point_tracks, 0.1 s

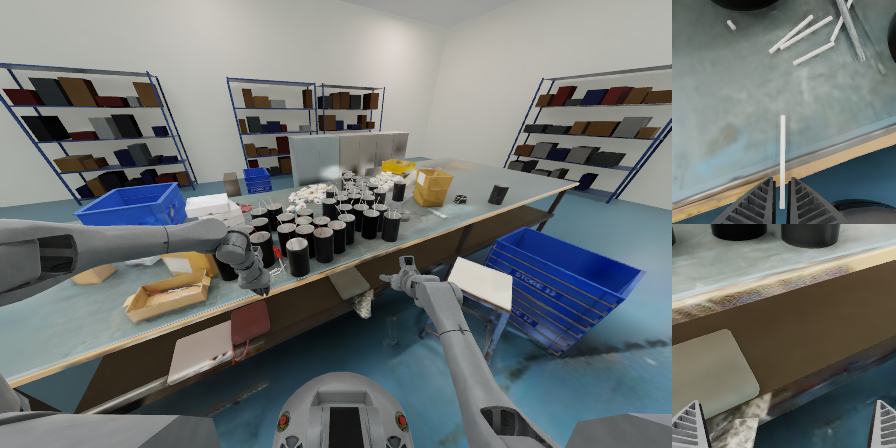R 270 242 863, 4 17 99, 100 0 -4, 118. L -293 281 769, -4 67 74, 99 -6 10, 9. Base. Camera 640, 0 -87 -50
0: (403.1, 280.0, 0.745)
1: (379.6, 276.5, 0.866)
2: (410.1, 276.9, 0.860)
10: (256.2, 279.4, 0.680)
11: (268.0, 292.3, 0.770)
12: (260.8, 293.0, 0.767)
base: (0.000, 0.000, 0.000)

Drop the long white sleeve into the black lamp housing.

10: (256.1, 279.2, 0.681)
11: (266.7, 292.1, 0.771)
12: (261.7, 292.6, 0.769)
